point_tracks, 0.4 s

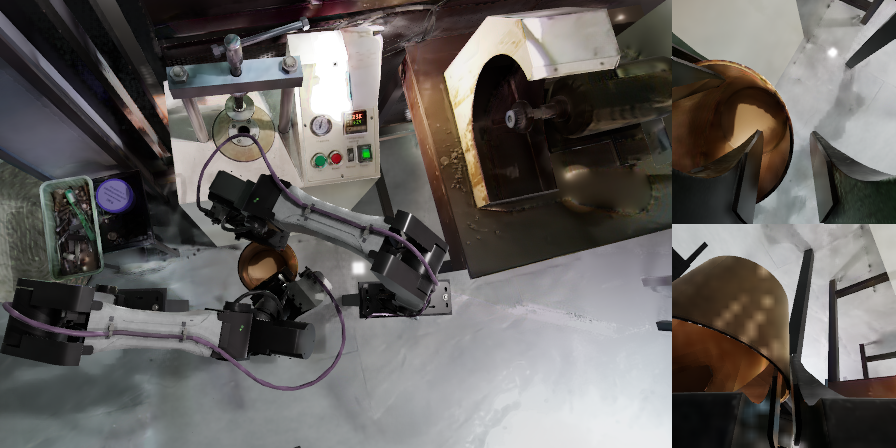R -119 41 970, -20 31 93, 29 -89 35, 7. L -104 128 944, 34 -41 85, 62 77 13, 39. Camera 1027, 14 -16 -98
0: (284.3, 226.2, 0.858)
1: (276.5, 249.7, 0.965)
2: (280.9, 237.8, 0.975)
10: (255.8, 323.1, 0.842)
11: (293.8, 298.9, 0.947)
12: (275.1, 276.5, 0.940)

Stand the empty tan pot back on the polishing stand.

0: (311.8, 220.6, 0.871)
1: (300.3, 242.4, 0.979)
2: (304.5, 234.3, 0.986)
10: (201.5, 326.9, 0.781)
11: (246.5, 295.0, 0.886)
12: (219.6, 272.5, 0.875)
